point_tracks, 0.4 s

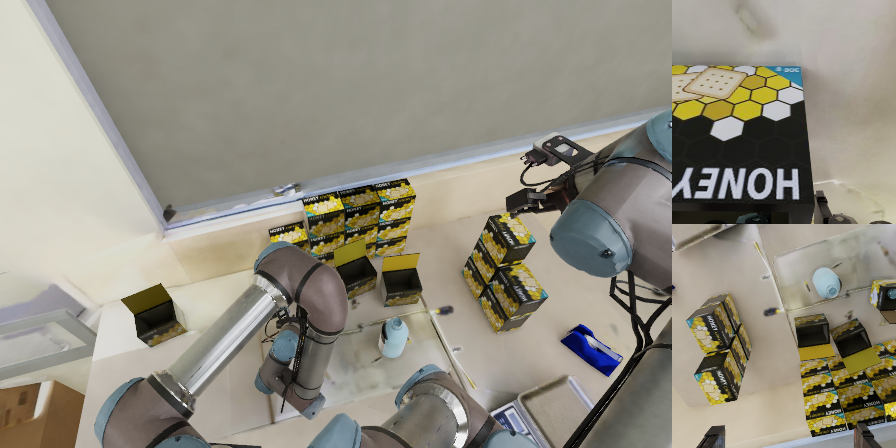R 370 -21 647, 4 21 98, -100 -3 5, 87. L -144 355 1328, 1 -2 100, -100 2 1, 30. Camera 1339, -1 -65 -76
0: (577.7, 193.7, 0.530)
1: (566.5, 213.6, 0.645)
2: (506.8, 211.8, 0.650)
10: (293.8, 327.7, 1.208)
11: (291.4, 317.8, 1.328)
12: (304.6, 317.7, 1.327)

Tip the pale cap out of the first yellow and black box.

10: (293.5, 326.3, 1.203)
11: (295.1, 316.4, 1.323)
12: (300.4, 316.4, 1.323)
